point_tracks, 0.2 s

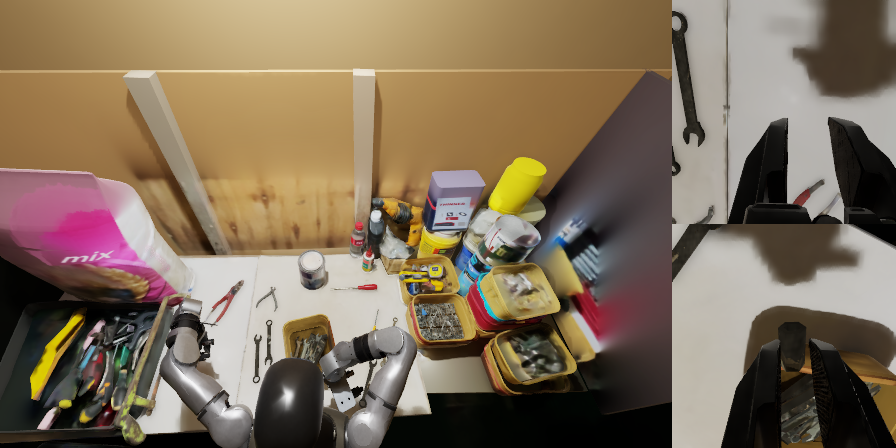R -3 477 839, 1 69 72, -90 32 -29, 14. L -408 397 863, 1 78 62, -99 10 -11, 21. Camera 1051, 2 -66 -75
0: (334.3, 370.8, 0.753)
1: (340.1, 380.8, 0.844)
2: (329.8, 386.4, 0.834)
10: (189.9, 332.0, 0.788)
11: (196.1, 354.1, 0.861)
12: (210.1, 352.1, 0.865)

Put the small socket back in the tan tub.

0: (329.0, 357.3, 0.771)
1: (333.5, 370.2, 0.859)
2: (327.8, 373.9, 0.852)
10: (189.9, 332.0, 0.788)
11: (196.2, 354.1, 0.861)
12: (210.0, 352.1, 0.865)
